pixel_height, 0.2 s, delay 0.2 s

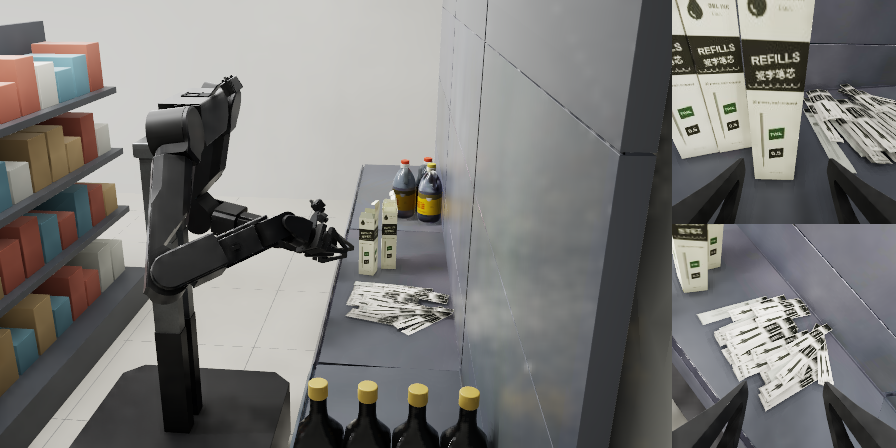R 2 666 1621, 79 53 31, 57 -43 -70, 59. L 33 775 1884, 94 9 -34, -34 -2 -94, 63. Camera 840, 0 34 94, 100 0 0

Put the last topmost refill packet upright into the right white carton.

R337251174500500500501 L341248070503500499502
